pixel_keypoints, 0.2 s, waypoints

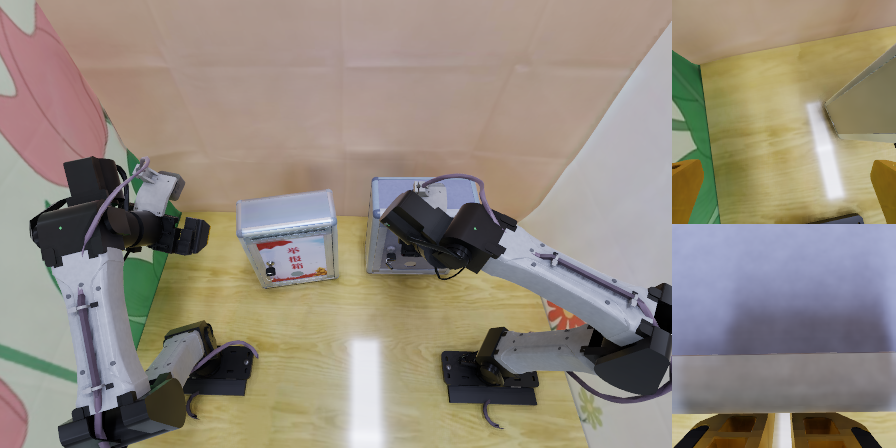R 166 17 734, 4 -12 99, 100 1 -4, 7. L -301 5 694, 14 -2 99, 97 20 -14, 94. Camera 873, -2 -53 -85

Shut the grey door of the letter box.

R597529497578513498589513498 L297501487372504484317482491
